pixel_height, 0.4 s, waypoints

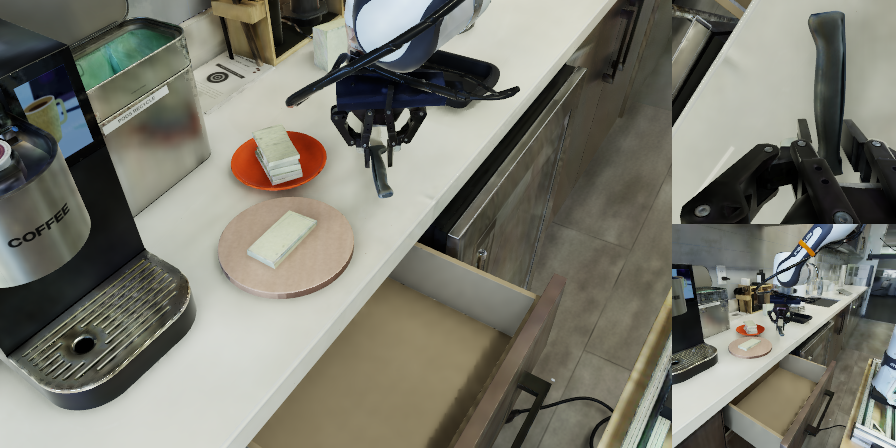R 39 548 729, 0 100 -1, -100 0 -1, 29. Camera 790, -3 68 73, 100 5 0

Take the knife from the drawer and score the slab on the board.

R379166225501501500471
